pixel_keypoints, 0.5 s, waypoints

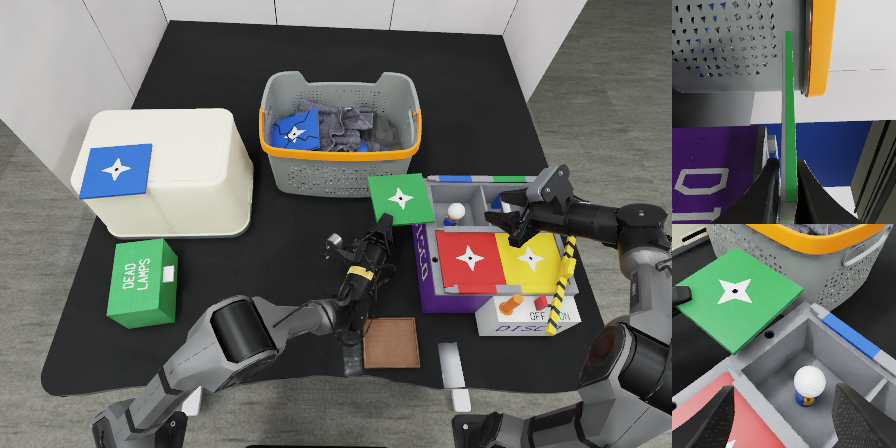R 311 -33 743, -62 -20 76, 67 -64 39, 53. L 104 -8 823, 38 -79 48, 8 -49 -87, 7. Camera 857, 2 -50 -87

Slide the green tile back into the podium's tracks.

R729492500651493499672456502 L531571522552499526550505518
